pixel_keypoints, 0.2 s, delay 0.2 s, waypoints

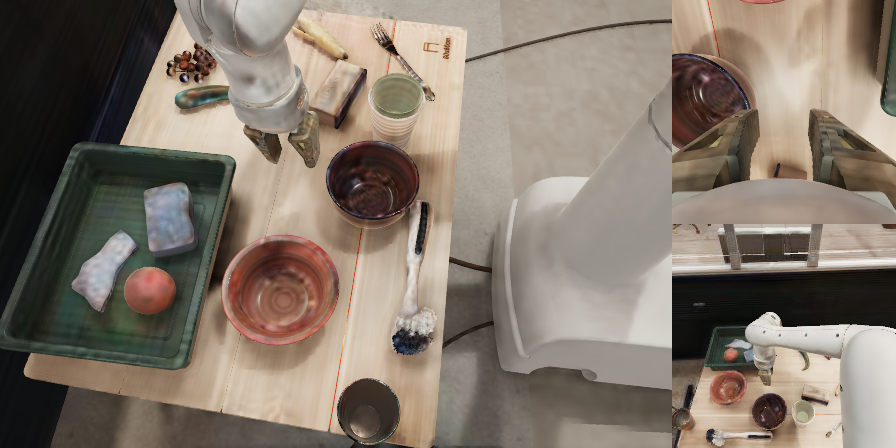R -62 -97 775, 14 50 86, -96 -14 24, 44. Camera 760, 0 -46 -89

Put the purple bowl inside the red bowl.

R476302518510394513474385515
